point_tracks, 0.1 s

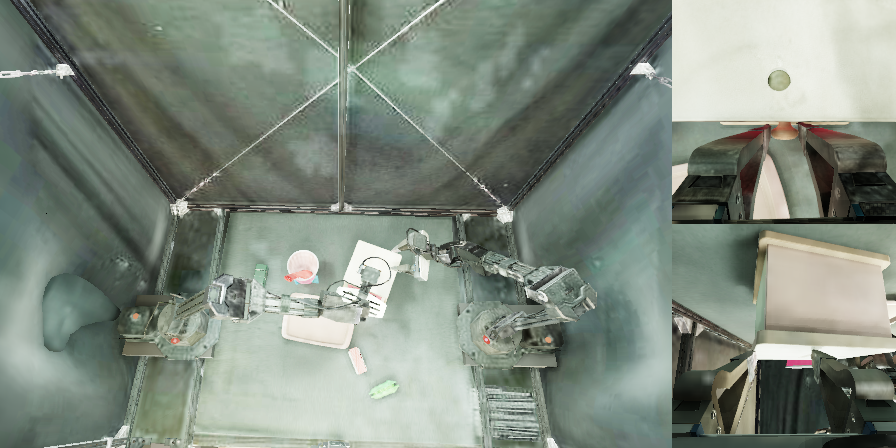R 183 111 1189, -82 16 56, -13 89 -44, 51. L 85 229 1200, 18 -3 98, 93 34 -16, 21. Camera 1237, 0 -44 -90
0: (430.7, 255.1, 1.123)
1: (395.0, 249.0, 1.205)
2: (393.6, 269.9, 1.174)
10: (358.2, 305.4, 1.082)
11: (368.9, 298.6, 1.196)
12: (356.6, 293.9, 1.203)

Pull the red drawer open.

0: (431.3, 255.6, 1.130)
1: (396.2, 249.5, 1.215)
2: (394.6, 270.2, 1.183)
10: (355.3, 313.0, 1.073)
11: (364.8, 304.6, 1.189)
12: (355.7, 301.1, 1.194)
